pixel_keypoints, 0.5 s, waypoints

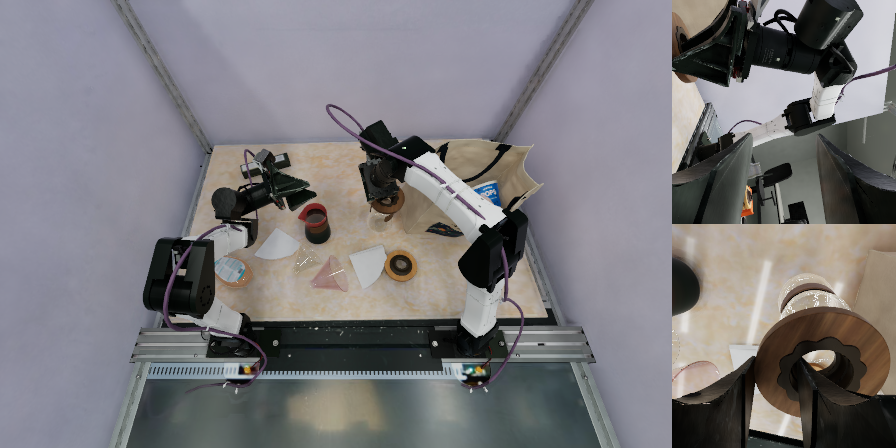R 110 -77 811, -12 9 99, 97 -22 14, 32. L -71 -87 699, 92 -39 -7, -21 -33 -92, 50. Camera 854, -3 -50 -87

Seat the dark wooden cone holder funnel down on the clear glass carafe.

R550446514535460515541457510 L428476502467436497477457507
